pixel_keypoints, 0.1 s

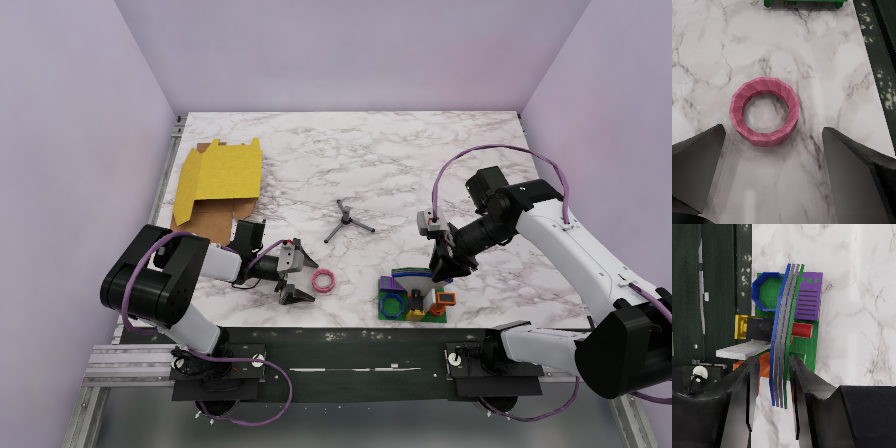R 207 98 732, -70 49 52, -2 -74 67, 27. L -57 140 859, 95 21 22, -7 87 -49, 81. Camera 848, 0 -48 -88

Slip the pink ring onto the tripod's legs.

R660517477609576475604544483 L437570506483614506486551508
